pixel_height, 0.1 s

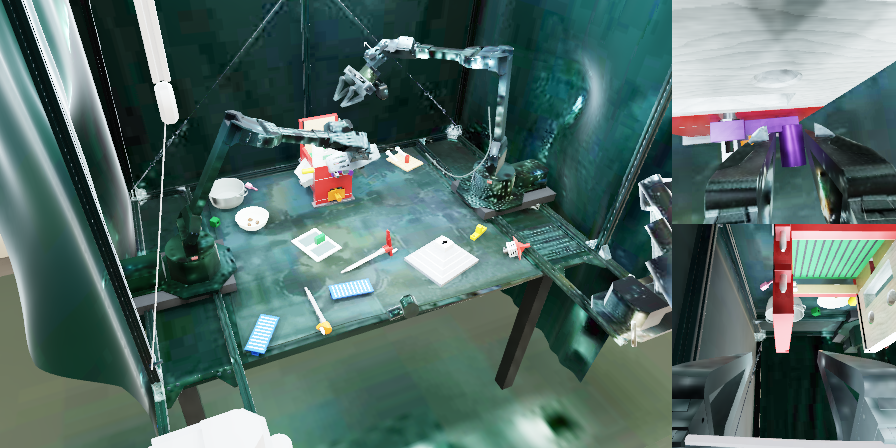R 18 652 1449, -65 71 -27, 37 -1 -93, 46. L 44 800 1283, -11 76 65, 94 -14 32, 20. Camera 936, 0 62 78, 100 0 0

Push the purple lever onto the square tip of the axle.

R341101283500500500499 L350169136500500500517
